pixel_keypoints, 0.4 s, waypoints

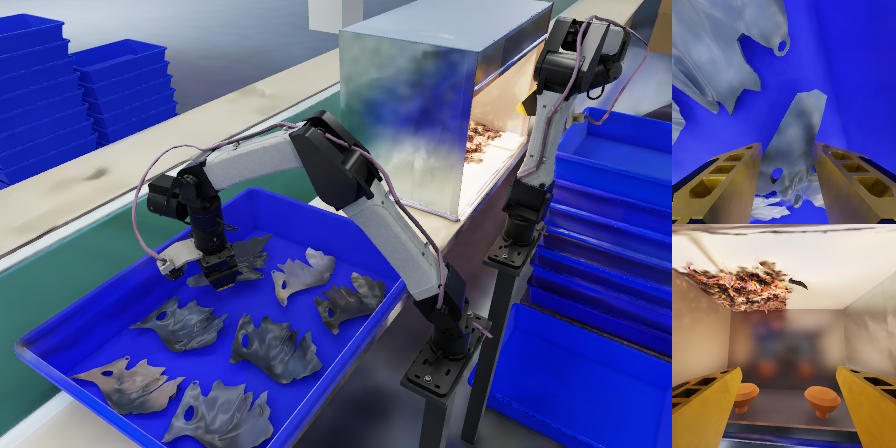R 475 -305 1251, -67 19 71, -56 50 -66, 94. L -236 100 993, -5 74 67, -53 -58 62, 49. Camera 686, -1 -83 -56

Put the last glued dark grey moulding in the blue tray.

R739289500697305502683330498 L374523514375576506387606511
